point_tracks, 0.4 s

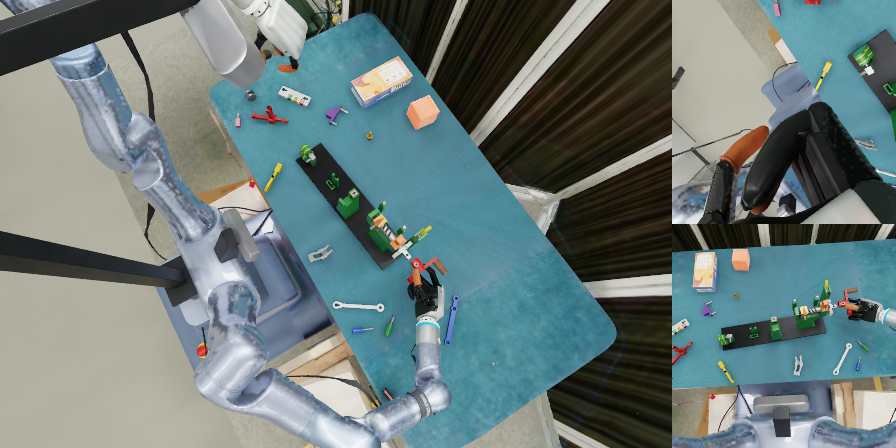R 218 118 888, -10 -97 -24, 58 -25 78, 24, tips -36 94 113, -58 115 139, -43 77 79, -57 76 66, -73 78 56. L -144 -361 755, -45 45 77, 89 25 38, 29, tips 13 94 120, 35 124 142, 30 83 80, 44 81 69, 59 84 56. Camera 1051, 0 -24 -97
0: (419.5, 309.2, 0.917)
1: (414.7, 271.3, 0.871)
2: (421.0, 265.5, 0.905)
3: (-0.036, 0.094, 0.113)
4: (-0.058, 0.115, 0.139)
5: (-0.043, 0.077, 0.079)
6: (-0.057, 0.076, 0.066)
7: (-0.073, 0.078, 0.056)
10: (290.6, 15.1, 0.663)
11: (282.5, 69.0, 0.764)
12: (261.8, 59.8, 0.746)
13: (0.013, 0.094, 0.120)
14: (0.035, 0.124, 0.142)
15: (0.030, 0.083, 0.080)
16: (0.044, 0.081, 0.069)
17: (0.059, 0.084, 0.056)

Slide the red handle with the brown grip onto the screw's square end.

0: (417.1, 309.7, 0.914)
1: (415.8, 269.4, 0.880)
2: (418.1, 267.0, 0.896)
10: (290.7, 15.1, 0.663)
11: (283.4, 69.5, 0.765)
12: (260.9, 59.5, 0.745)
14: (0.035, 0.124, 0.141)
